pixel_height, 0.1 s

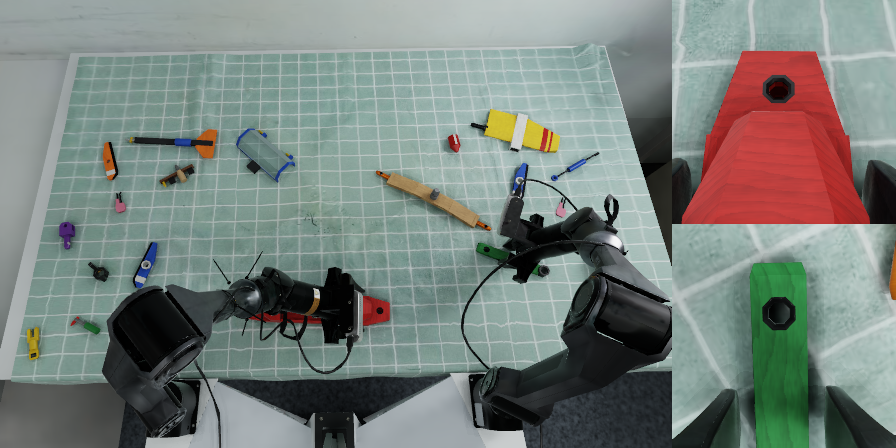R 363 911 278, -24 97 10, 38 0 92, 35. L 46 913 160, 68 73 -3, -4 0 -100, 72. Camera 928, 0 93 36, 100 0 0

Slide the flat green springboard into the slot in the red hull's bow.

R506255017500500500497 L357311015500500500496
